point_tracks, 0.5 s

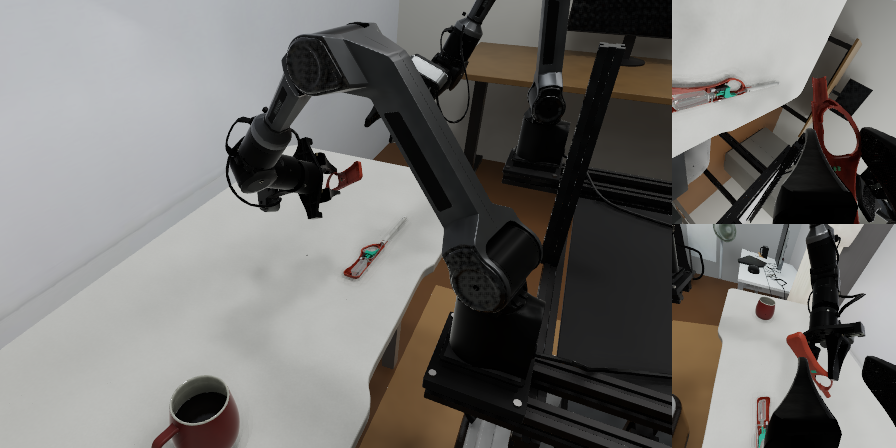R 85 -178 883, -64 61 -46, -76 -57 30, 50. L -10 -80 913, 53 1 85, -14 -99 10, 38. Camera 611, 0 -84 -54
0: (418.5, 95.5, 0.938)
1: (397.4, 137.2, 0.872)
2: (367.2, 117.8, 0.893)
10: (292.5, 176.0, 0.811)
11: (328.8, 167.3, 0.916)
12: (332.9, 196.9, 0.910)

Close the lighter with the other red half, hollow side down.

0: (418.3, 95.4, 0.938)
1: (397.2, 137.0, 0.872)
2: (367.2, 117.7, 0.893)
10: (306.0, 168.7, 0.790)
11: (335.9, 159.2, 0.898)
12: (348.6, 179.6, 0.888)
